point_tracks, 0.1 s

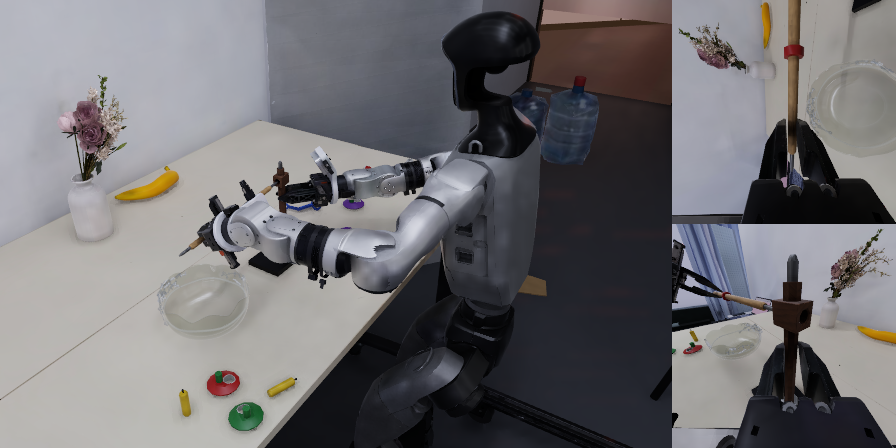R -108 -57 1190, -95 16 -26, -30 -50 81, 14. L -218 21 983, -62 11 77, 46 86 24, 9. Camera 718, 0 -85 -52
0: (339.1, 187.3, 1.220)
1: (284.6, 199.7, 1.176)
2: (280.9, 192.1, 1.203)
10: (241.9, 228.7, 0.890)
11: (210.6, 243.8, 0.987)
12: (201.7, 229.0, 0.979)

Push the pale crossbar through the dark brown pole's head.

0: (339.1, 187.2, 1.220)
1: (283.9, 197.9, 1.182)
2: (281.6, 193.4, 1.198)
10: (244.5, 227.1, 0.895)
11: (211.6, 239.8, 0.991)
12: (205.6, 229.7, 0.986)
